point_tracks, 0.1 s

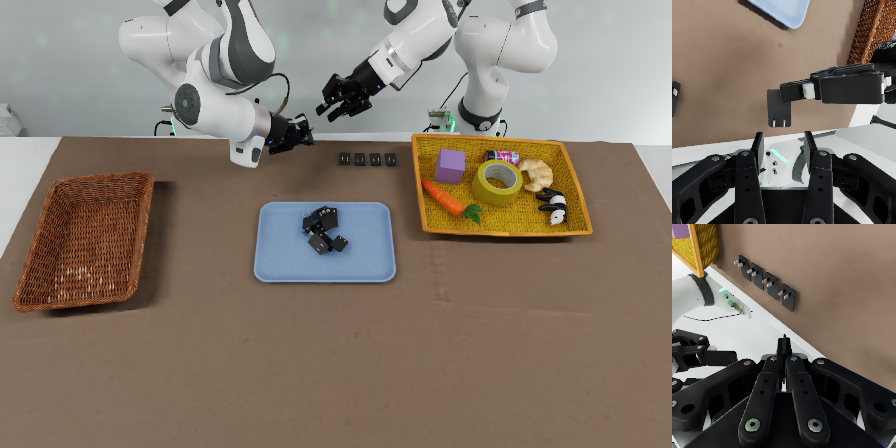R -70 -202 1064, 57 3 82, -73 48 49, 2. L -23 -264 1054, -74 48 47, -62 -20 -76, 41. Camera 868, 2 -58 -81
0: (272.5, 130.3, 0.966)
1: (310.2, 137.7, 1.059)
2: (303.8, 142.9, 1.069)
10: (365.1, 81.7, 0.997)
11: (317.9, 108.1, 1.030)
12: (334.2, 118.2, 1.077)

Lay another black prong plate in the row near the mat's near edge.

0: (272.9, 130.7, 0.963)
1: (310.3, 138.4, 1.056)
2: (304.5, 143.2, 1.066)
10: (358.4, 88.2, 1.013)
11: (312.3, 114.6, 1.045)
12: (328.4, 124.3, 1.091)
